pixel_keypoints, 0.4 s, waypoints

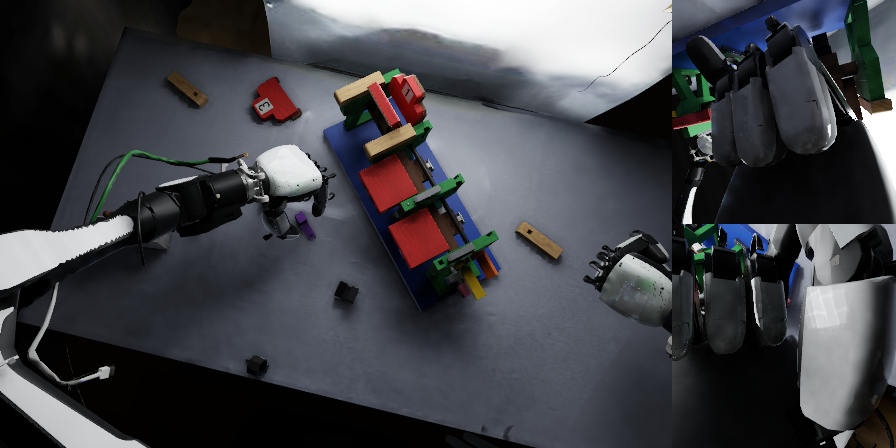R 459 50 860, 20 -5 98, 92 36 -16, 0, tips 44 87 67, 46 62 70, 26 78 11, 41 75 -2, 54 74 -18. L -52 -5 952, 50 75 43, 74 -63 24, 34, tips 39 -101 76, 40 -40 79, 23 -72 15, 36 -75 1, 52 -72 -12. Camera 985, 0 -24 -97

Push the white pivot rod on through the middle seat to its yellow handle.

R826563500t500501500i500499500m500500500 L434412488473484507450504514t500500500i500500500
